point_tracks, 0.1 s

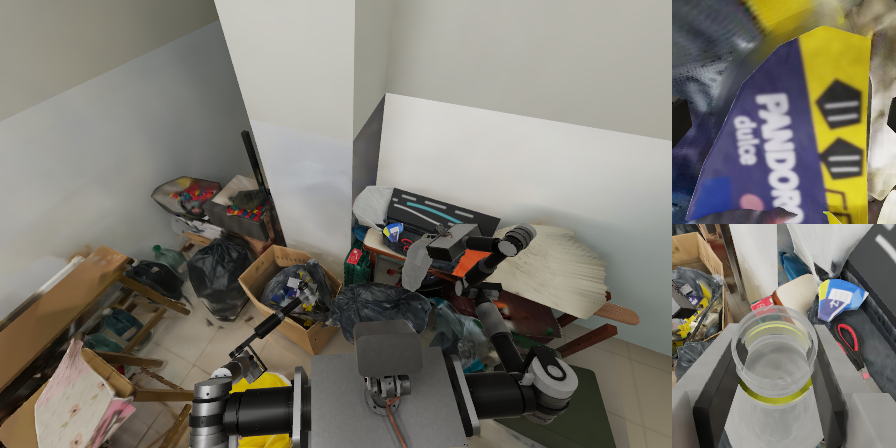R 314 50 976, -43 -3 90, 79 -49 37, 24. L -187 327 1512, -15 19 97, 96 28 9, 82. Camera 1476, -3 -63 -77
0: (454.2, 241.2, 0.868)
1: (422.0, 241.6, 0.968)
2: (430.4, 235.2, 0.984)
10: (302.0, 285.1, 1.395)
11: (310.5, 287.0, 1.516)
12: (292.3, 282.1, 1.507)

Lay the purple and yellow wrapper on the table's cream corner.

0: (454.2, 241.2, 0.868)
1: (422.4, 241.2, 0.969)
2: (429.9, 235.6, 0.983)
10: (302.7, 285.4, 1.396)
11: (310.9, 286.7, 1.518)
12: (292.6, 282.1, 1.507)
